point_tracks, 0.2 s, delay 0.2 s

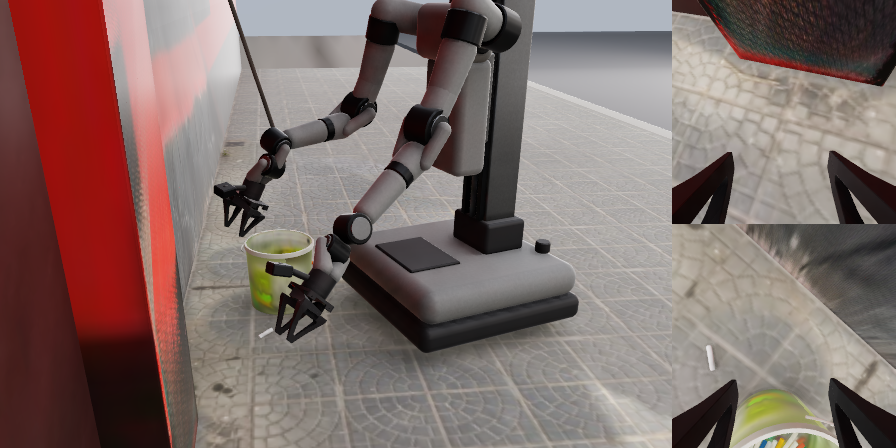R -262 10 1698, -41 90 14, -71 -41 57, 58. L -96 210 1264, -55 81 -19, -44 -9 89, 59. Base. Camera 876, 0 -94 -34
0: (253.6, 185.9, 1.682)
1: (244.7, 234.2, 1.676)
2: (226.1, 221.6, 1.721)
10: (320.8, 281.0, 1.287)
11: (279.0, 327.7, 1.299)
12: (294.3, 337.3, 1.228)
base: (0.000, 0.000, 0.000)

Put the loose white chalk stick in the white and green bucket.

0: (255.2, 195.1, 1.678)
1: (248.1, 243.4, 1.675)
2: (229.9, 232.3, 1.715)
10: (320.3, 295.4, 1.289)
11: (279.5, 342.7, 1.297)
12: (293.4, 351.9, 1.233)
